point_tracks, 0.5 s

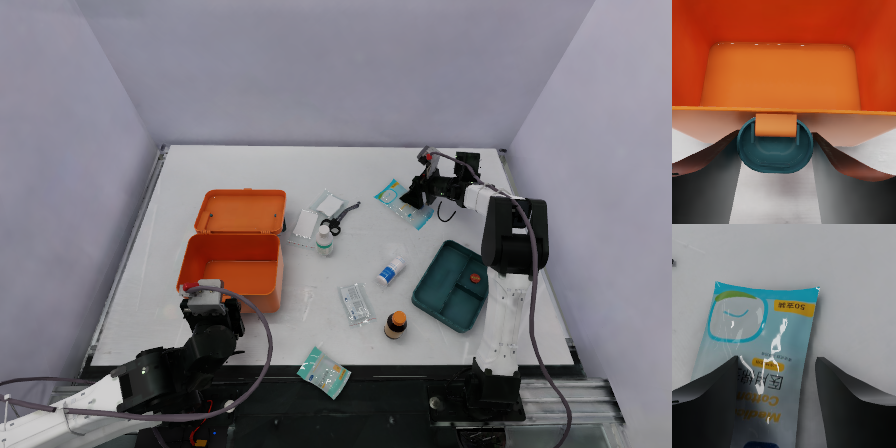R 216 -98 1048, -76 -20 62, 59 -62 51, 52. L -241 176 759, -2 -60 80, 100 -2 1, 49. Camera 839, 2 -56 -83
0: (446.3, 197.5, 0.974)
1: (402.3, 198.4, 1.030)
2: (413.9, 184.5, 1.067)
10: (210.6, 354.6, 0.663)
11: (241.1, 304.5, 0.760)
12: (209.2, 305.3, 0.759)

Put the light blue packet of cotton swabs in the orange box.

0: (443.3, 210.8, 1.011)
1: (399.8, 205.8, 1.043)
2: (409.7, 191.6, 1.083)
10: (210.1, 355.4, 0.663)
11: (231.0, 306.0, 0.760)
12: (219.3, 306.0, 0.760)
